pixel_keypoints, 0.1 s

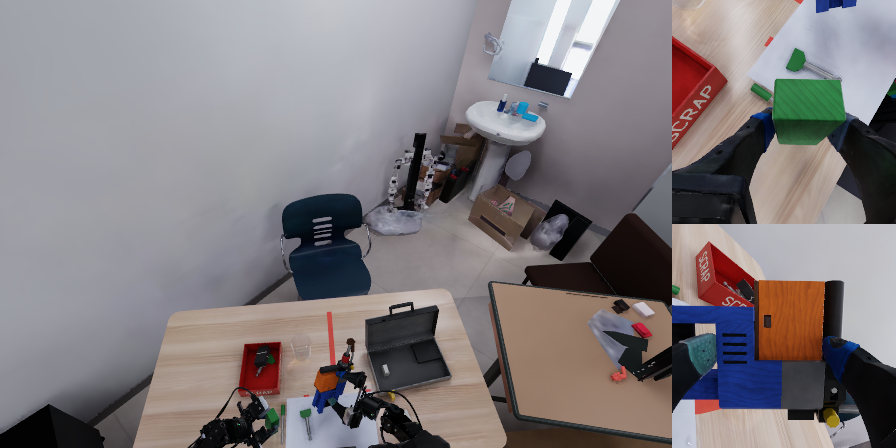R -7 515 1055, -89 -31 34, 27 -95 -18, 83. L -195 603 1016, 62 24 75, 59 48 -65, 40. Camera 1256, -1 -70 -71

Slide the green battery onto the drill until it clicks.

R532770500494759499501725502 L417798500450804499443786493
